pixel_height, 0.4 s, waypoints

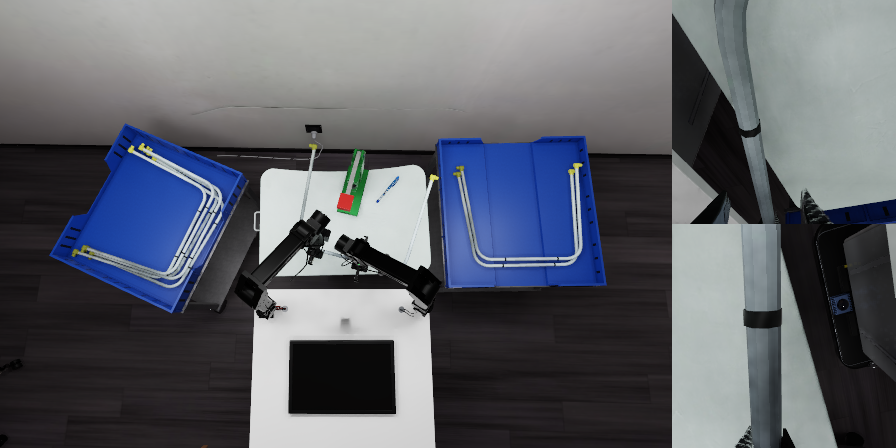R 71 1568 166, 10 99 -5, -27 -2 -96, 13. L -71 1512 219, 27 96 -8, 33 -1 94, 36. Camera 1712, -2 98 20, 100 2 0

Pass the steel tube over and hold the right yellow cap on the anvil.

R359262146502507497487 L325248198497499500501
